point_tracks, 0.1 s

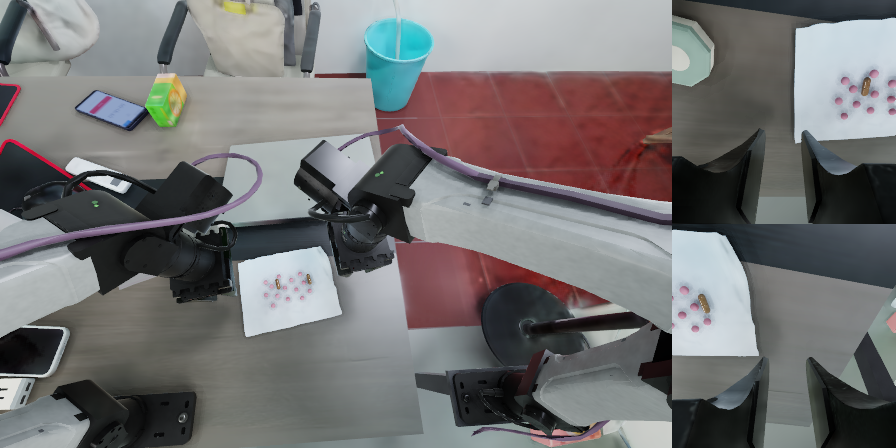R 34 73 509, -10 28 95, 97 -18 15, 31. L -190 111 498, 2 28 96, 98 -20 3, 30. Camera 564, 3 -43 -90
0: (370.5, 253.4, 0.394)
1: (341.6, 269.8, 0.505)
2: (370.0, 263.8, 0.513)
10: (185.6, 284.6, 0.382)
11: (237.0, 287.3, 0.498)
12: (207.2, 293.5, 0.497)

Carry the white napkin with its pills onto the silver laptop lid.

0: (357.8, 254.2, 0.397)
1: (329.7, 270.3, 0.507)
2: (358.0, 265.1, 0.516)
10: (195.3, 284.7, 0.383)
11: (244.6, 286.9, 0.500)
12: (215.0, 293.8, 0.498)
